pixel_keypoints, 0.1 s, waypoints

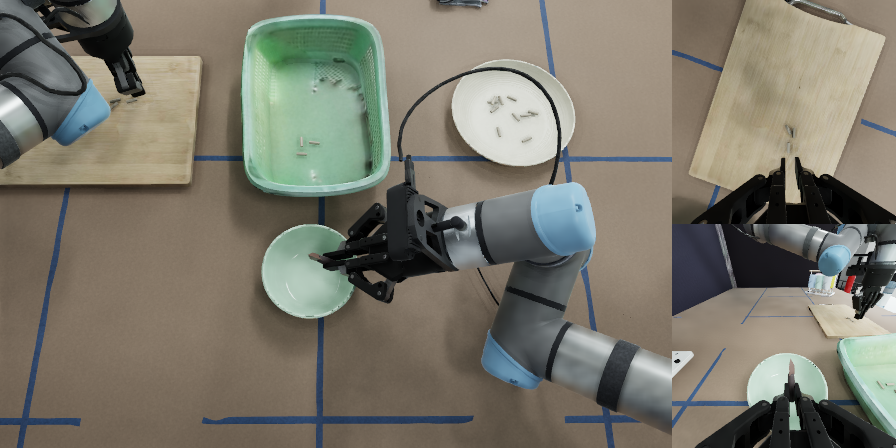R -3 51 746, -82 19 53, 1 -94 35, 11. L -321 -221 876, -1 35 94, -35 -88 32, 17. Camera 796, 1 -35 -94

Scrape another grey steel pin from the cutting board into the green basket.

R576532500498566502498544497 L273223502298282503303313501
